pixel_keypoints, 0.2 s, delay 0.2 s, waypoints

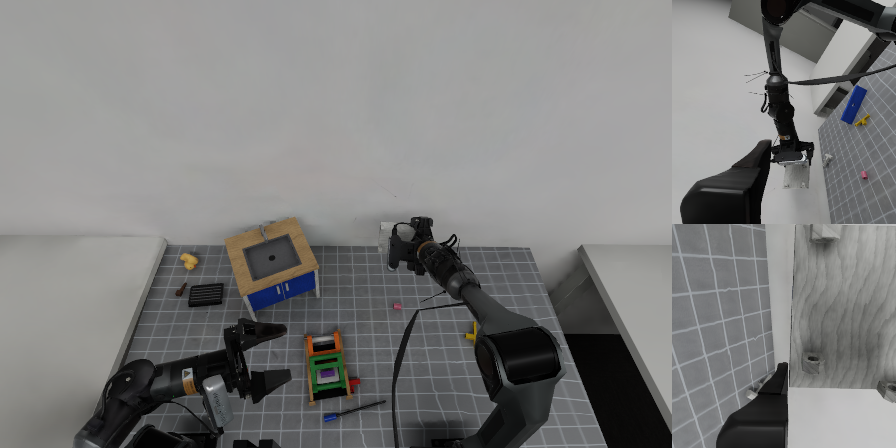R 205 42 929, -3 -16 99, 6 -99 -16, 84. L -92 220 594, 96 -16 22, 4 88 48, 99. Camera 965, 0 -63 -78

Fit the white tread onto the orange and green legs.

R574554402546536402548500389 L372719500449732501442654498
